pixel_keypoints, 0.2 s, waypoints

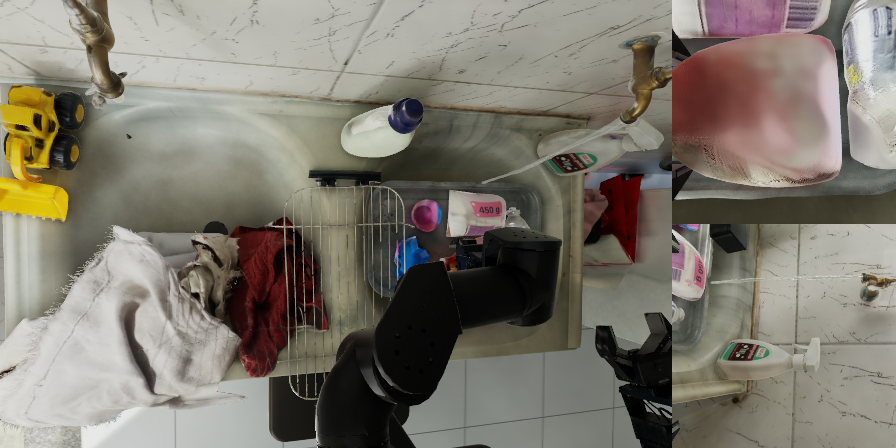R 532 161 665, -19 -96 19, 96 -15 22, 107. L 270 88 805, -1 8 100, 4 100 -8, 71. Camera 717, 21 2 -98

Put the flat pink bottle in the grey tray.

R811732500 L641564510620579510620546507
